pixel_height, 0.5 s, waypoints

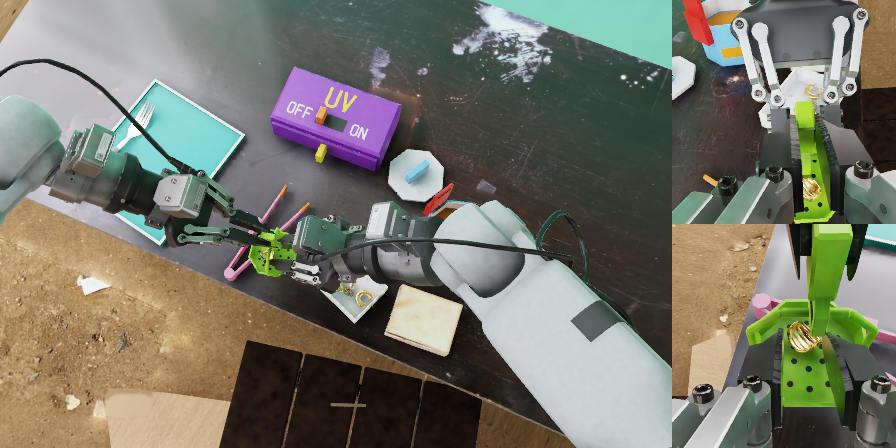R -82 802 202, -75 64 16, 22 2 98, 24. L -85 741 206, 82 53 -19, -22 -2 -98, 9. Camera 863, 0 96 29, 100 0 0

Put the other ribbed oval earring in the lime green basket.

R325263085507485494512 L266238121500500500491
